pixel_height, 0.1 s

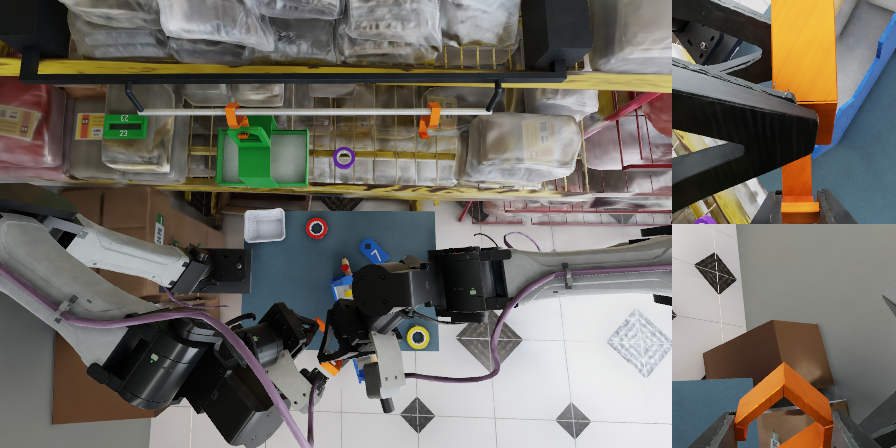R -10 526 -131, -60 46 -65, -69 -71 14, 37. L -52 542 -99, 55 83 6, -60 45 -66, 13. Camera 775, -2 99 13, 100 2 0

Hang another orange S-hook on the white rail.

R335354249500500500519 L309330233501500500487
